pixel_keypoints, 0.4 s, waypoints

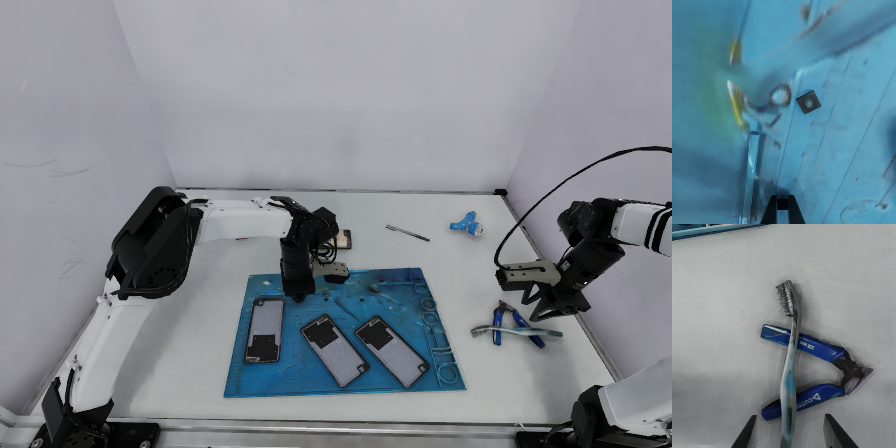R 394 171 666, -29 73 62, 4 -64 77, 39. L -87 173 780, -2 77 64, 22 63 -74, 7. Camera 656, 1 -76 -65

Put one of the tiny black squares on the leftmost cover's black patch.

R738570500701648496688607503 L441565398447627412445616407
